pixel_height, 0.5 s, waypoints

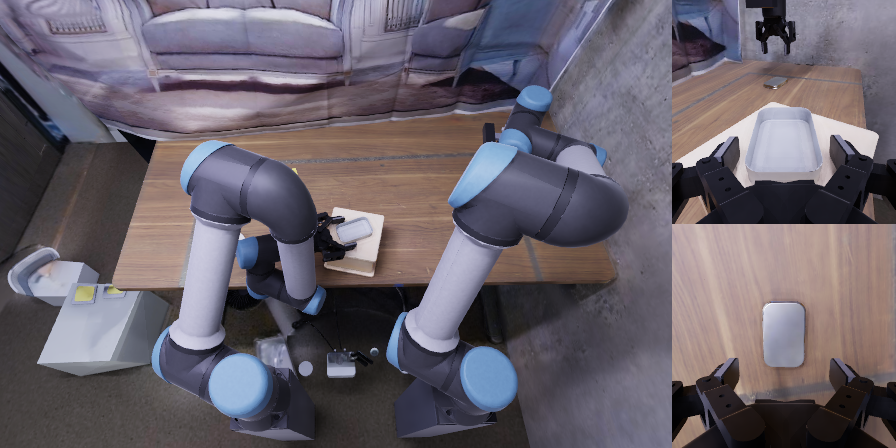R 465 941 734, 0 100 0, 15 0 99, 80. L 9 931 528, 90 26 35, 36 -1 -93, 80. Camera 1057, -2 86 51, 100 3 0

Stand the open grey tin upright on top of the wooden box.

R496173115500500500501 L329226196500500500501
